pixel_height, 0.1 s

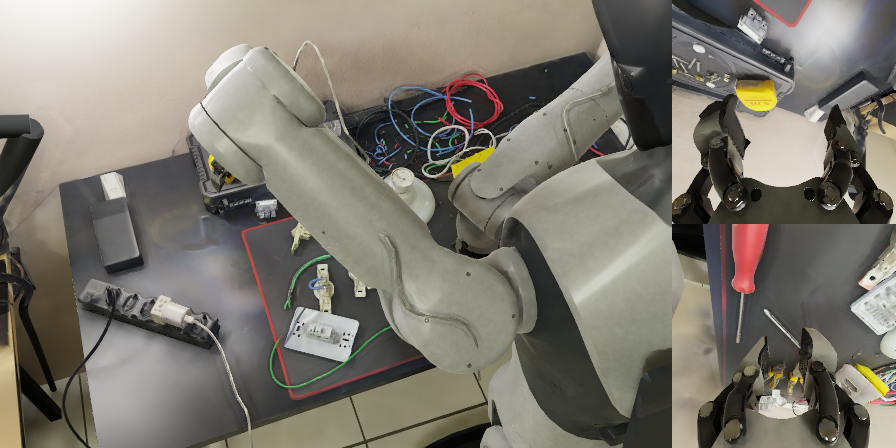R 234 1056 614, 7 100 4, -65 2 76, 33. L -177 950 771, -20 97 16, -61 0 -80, 84. Camera 1119, 0 82 57, 100 0 0

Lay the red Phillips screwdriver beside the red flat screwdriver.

R480258072508483495501 L236169169500500500501
